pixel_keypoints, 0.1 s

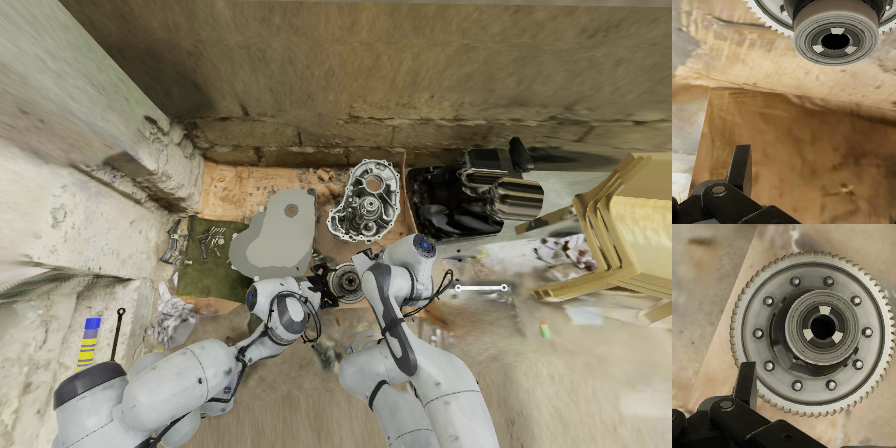R 90 180 1007, -37 38 85, -41 -89 22, 88. L 13 206 1010, 69 4 72, -28 -90 32, 88. Camera 1236, 0 -27 -96

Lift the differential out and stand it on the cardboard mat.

R543564499534600498519553501 L478594497499566497508611497
